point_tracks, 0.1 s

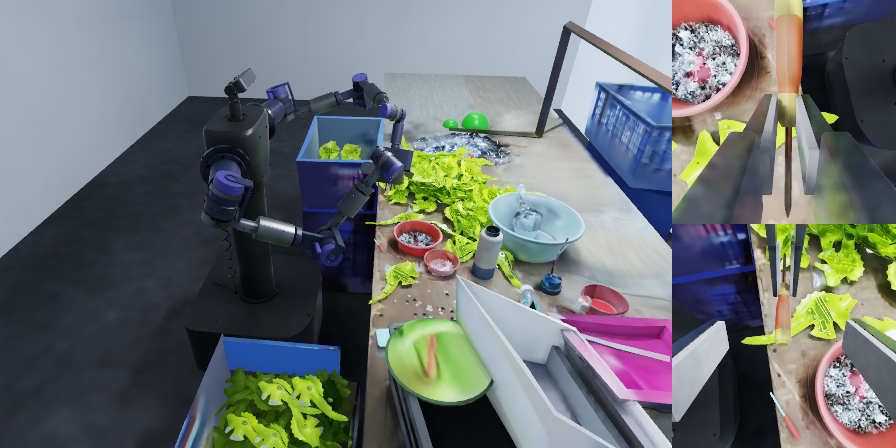R 200 -158 1788, 19 25 95, 96 15 -23, 67. L 224 -154 1890, -15 98 9, -96 -17 24, 10. Camera 1135, 0 -83 -56
0: (383.0, 174.3, 1.674)
1: (375.0, 183.3, 1.798)
2: (396.4, 186.2, 1.778)
10: (393.1, 159.8, 1.878)
11: (385.1, 187.3, 1.893)
12: (392.1, 188.4, 1.886)

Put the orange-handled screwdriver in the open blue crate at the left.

0: (382.8, 174.7, 1.678)
1: (374.6, 183.8, 1.802)
2: (396.0, 186.8, 1.783)
10: (393.1, 159.8, 1.878)
11: (386.3, 187.5, 1.892)
12: (390.9, 188.2, 1.887)
